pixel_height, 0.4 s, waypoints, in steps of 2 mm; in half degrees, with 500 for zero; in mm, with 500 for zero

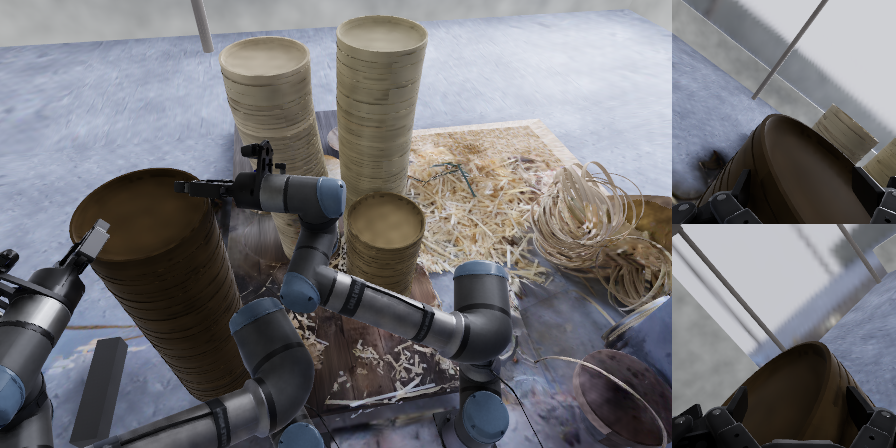R -303 525 585, -98 5 17, 16 64 75, 88. L -441 524 450, -7 15 99, 76 -63 15, 88. Camera 1320, 0 74 67, 100 0 0

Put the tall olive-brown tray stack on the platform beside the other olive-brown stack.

R193184399500499501499 L103230399500501500499
